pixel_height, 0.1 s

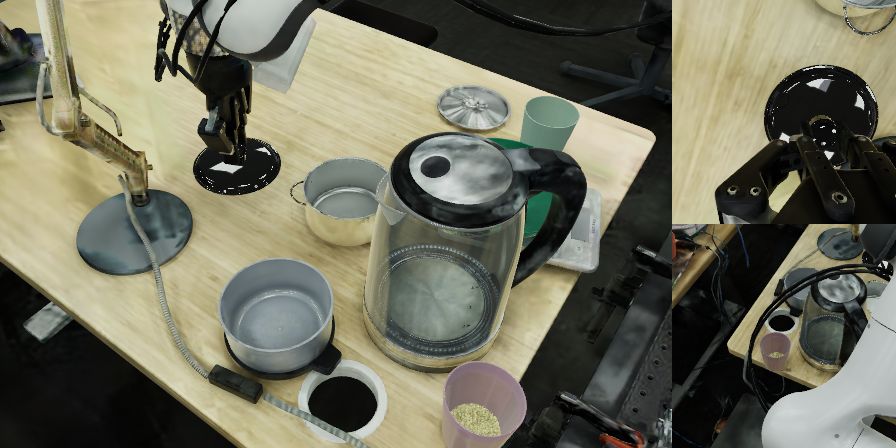R -136 520 616, 0 100 3, -20 3 -98, 29. Camera 587, 0 74 68, 100 0 0

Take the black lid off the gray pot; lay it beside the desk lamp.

R237150059499492500471
